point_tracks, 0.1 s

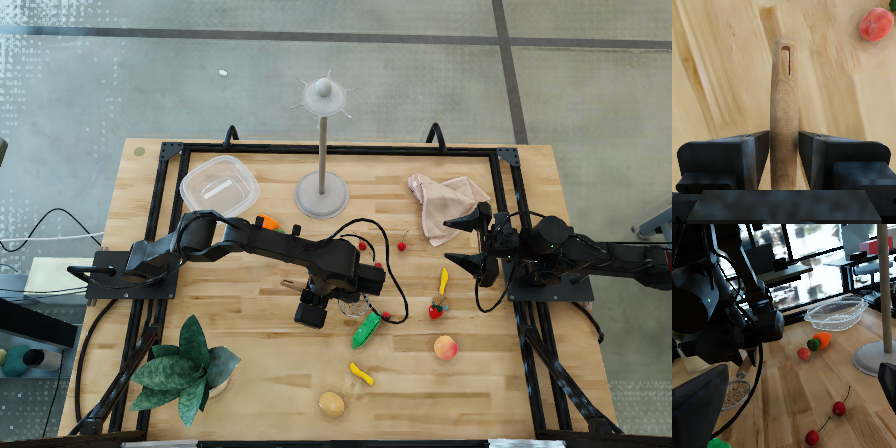R 240 33 926, -99 -11 6, 12 -78 61, 80. L -52 151 997, -23 34 91, 26 -88 40, 23. Camera 1052, 3 -40 -91
0: (506.7, 245.9, 0.918)
1: (450.1, 259.2, 0.895)
2: (448.4, 221.4, 0.956)
10: (323.9, 277.9, 0.888)
11: (315.9, 281.2, 1.005)
12: (310.7, 298.7, 0.989)

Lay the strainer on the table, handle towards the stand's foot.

0: (506.7, 245.8, 0.918)
1: (450.1, 259.2, 0.895)
2: (448.4, 221.4, 0.956)
10: (327.3, 273.6, 0.892)
11: (318.6, 281.0, 1.006)
12: (315.1, 288.7, 0.999)
